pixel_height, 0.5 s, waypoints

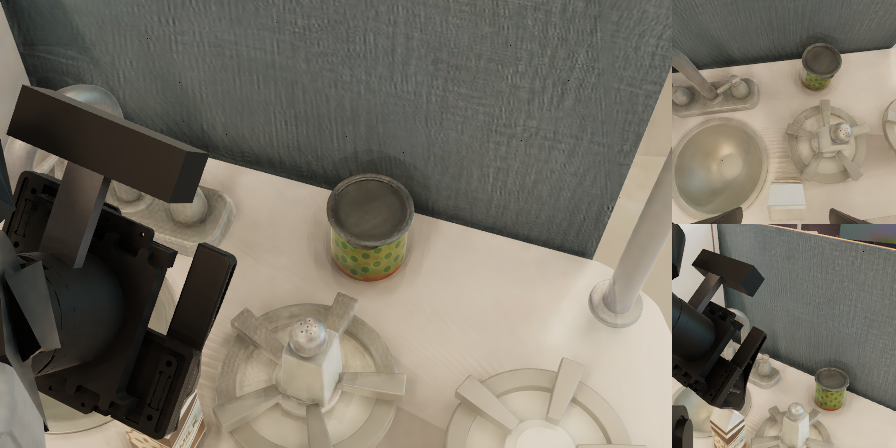R -121 537 265, 29 78 55, 89 -1 -45, 74. Camera 672, 0 83 56, 100 0 0

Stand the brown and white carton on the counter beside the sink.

R130355137501500500499
